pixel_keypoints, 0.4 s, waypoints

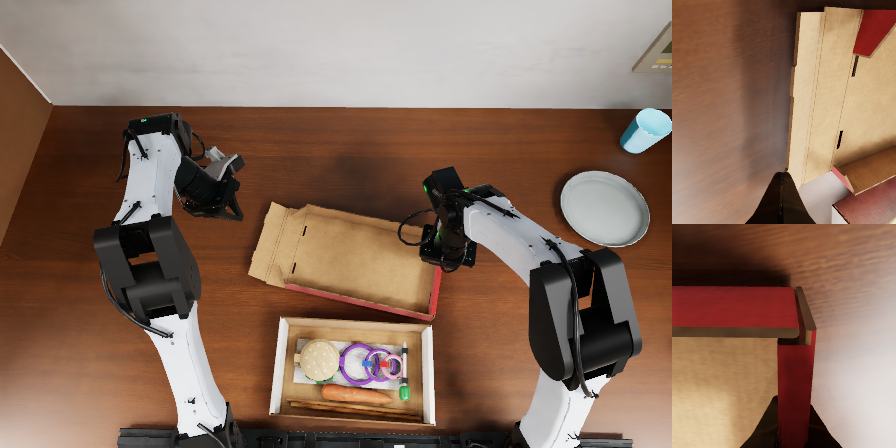R 212 75 891, 2 42 91, 97 20 -11, 9. L -196 -17 869, 48 47 74, 86 -7 -51, 0. Camera 868, -1 -42 -91

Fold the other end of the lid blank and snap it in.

R616521500598554499607556500 L376466575421509560415510561
